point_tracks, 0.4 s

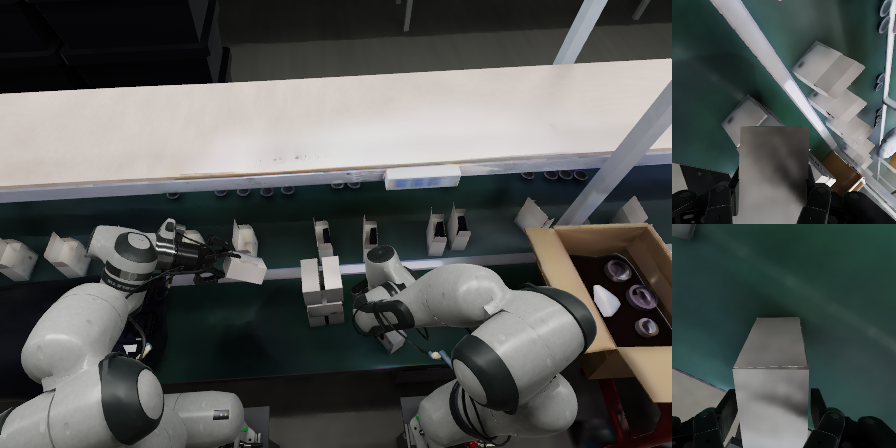R 164 324 1207, 16 72 68, 83 -47 31, 64. L -286 115 1109, 75 22 62, 35 -93 -10, 50. Camera 1272, -2 -55 -83
0: (387.1, 307.8, 1.126)
1: (378.8, 338.2, 1.194)
2: (400.5, 322.8, 1.220)
10: (191.8, 258.0, 1.034)
11: (237.8, 253.4, 1.106)
12: (229.8, 276.4, 1.112)

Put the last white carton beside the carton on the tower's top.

0: (387.9, 308.3, 1.127)
1: (381.4, 337.1, 1.198)
2: (399.4, 324.4, 1.219)
10: (213.7, 250.2, 1.001)
11: (261.2, 240.5, 1.057)
12: (260.5, 266.3, 1.036)
